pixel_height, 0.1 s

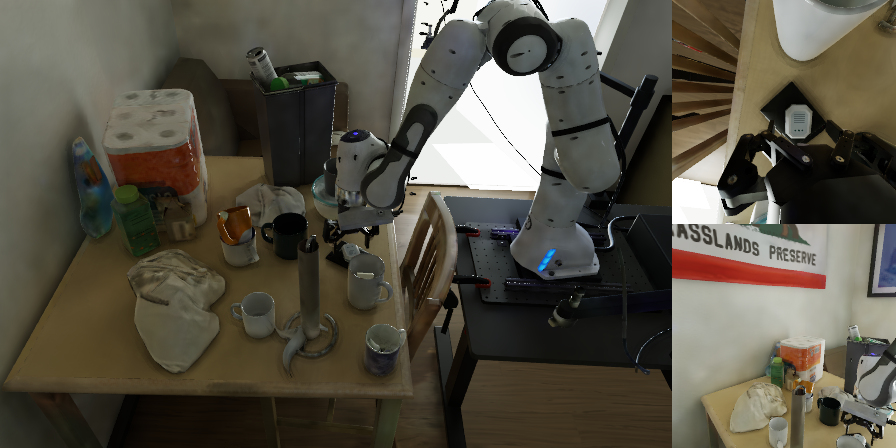R 63 962 986, 1 100 -8, -97 -1 -25, 88. Camera 1000, 2 66 75, 100 -2 0

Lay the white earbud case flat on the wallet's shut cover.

R353238087500500499500
